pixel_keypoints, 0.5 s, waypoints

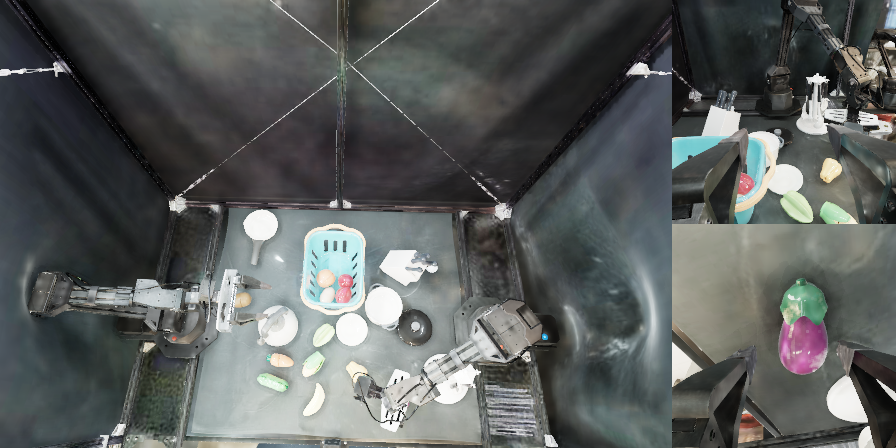R 180 511 1097, 16 47 87, 33 -85 40, 63. L -173 190 946, 100 1 -3, -2 88 -47, 63. Camera 1241, 0 -42 -91

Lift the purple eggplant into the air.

R563761511561787511568743510 L382614500
